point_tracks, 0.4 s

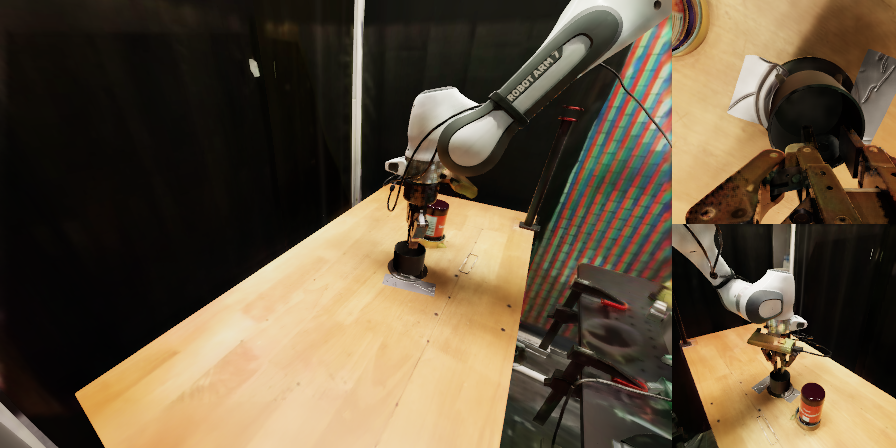R 195 42 695, 0 87 49, -7 49 -87, 25. Camera 472, -1 -87 -49
0: (419.4, 197.2, 0.636)
1: (411.0, 235.9, 0.714)
2: (414.0, 245.5, 0.675)

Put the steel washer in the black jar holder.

0: (417.7, 197.9, 0.639)
1: (410.7, 239.3, 0.705)
2: (412.1, 243.6, 0.687)
